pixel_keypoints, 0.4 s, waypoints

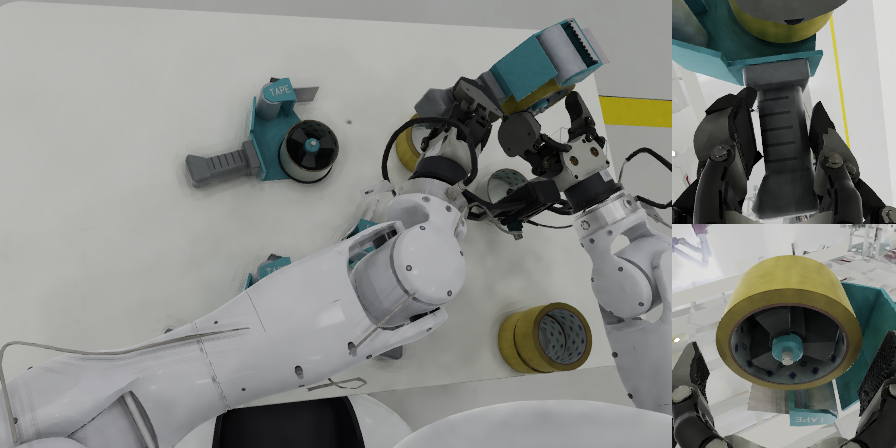R 255 -152 757, -45 -88 17, -83 34 -45, 114. L 151 -139 698, 35 -77 53, -42 38 83, 36. Camera 848, 24 -25 -94

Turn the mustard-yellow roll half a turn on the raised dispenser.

R774476504757331495687380513 L574458497597354481605338524
